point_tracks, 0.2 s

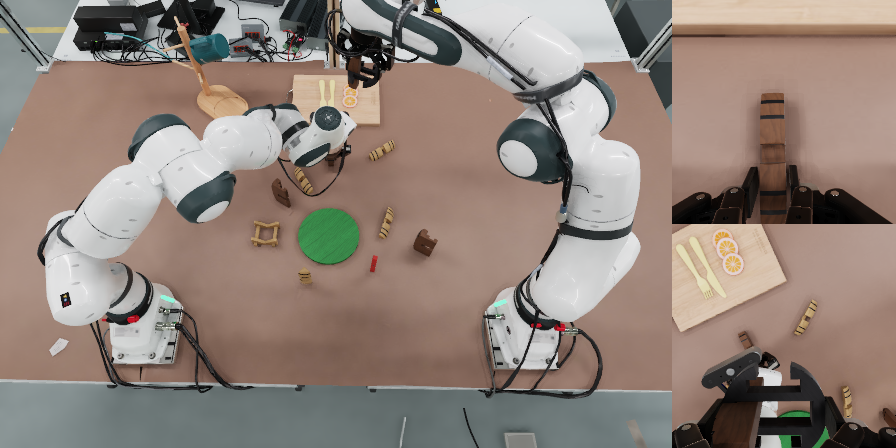R 72 -393 1024, 1 44 90, 90 38 -20, 83. L -18 -231 1350, 1 11 99, 100 -1 -1, 30. Camera 1123, -1 -44 -90
0: (366.6, 33.0, 0.917)
1: (345.8, 67.3, 1.035)
2: (382.1, 79.6, 1.014)
10: (329.9, 146.1, 1.230)
11: (338.1, 156.8, 1.349)
12: (323.5, 157.0, 1.350)

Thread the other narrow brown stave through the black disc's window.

0: (370.3, 28.4, 0.887)
1: (356.9, 64.9, 1.004)
2: (377.4, 76.0, 0.986)
10: (329.8, 146.1, 1.231)
11: (341.0, 156.7, 1.350)
12: (320.5, 157.0, 1.350)
